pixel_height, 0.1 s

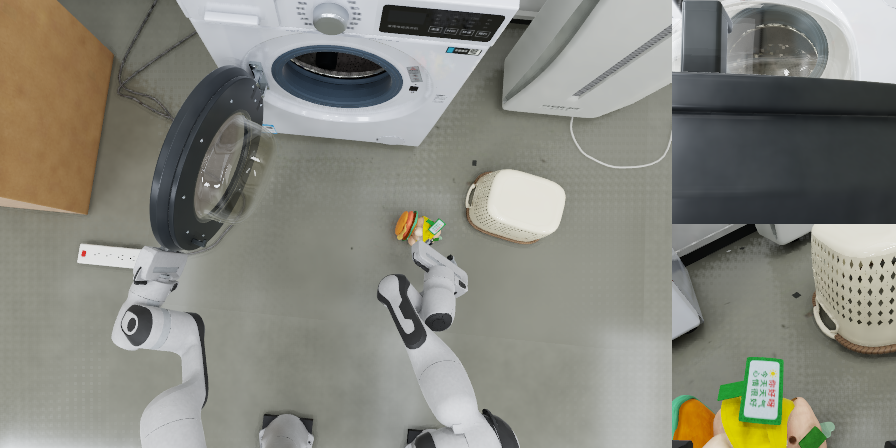R 331 1268 45, 21 69 69, 80 28 -53, 78. L -412 1021 71, 38 1 93, 2 100 -2, 0. Camera 1452, 0 99 10, 100 0 0

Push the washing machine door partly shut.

R427252162508509504500 L193244426501508502500
